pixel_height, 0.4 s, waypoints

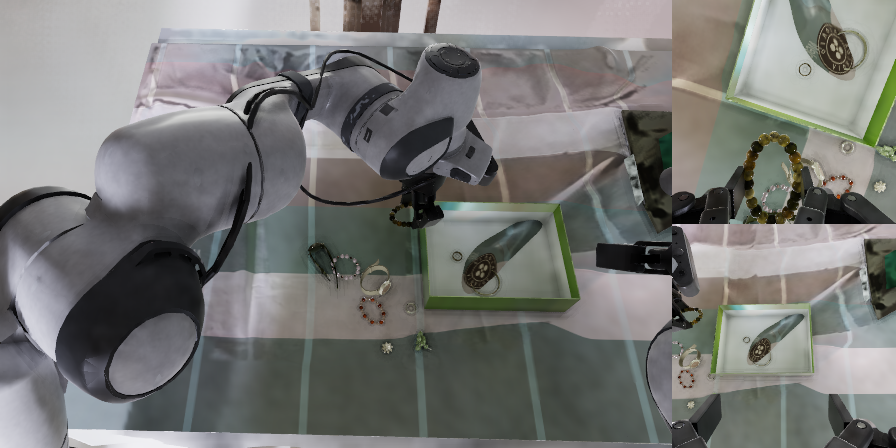R 365 568 267, 0 89 47, 100 1 -3, 88. L 137 797 462, -1 100 -3, 29 -3 -96, 48. Camera 964, 0 88 48, 100 0 0

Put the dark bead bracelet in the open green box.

L462238105502500500459
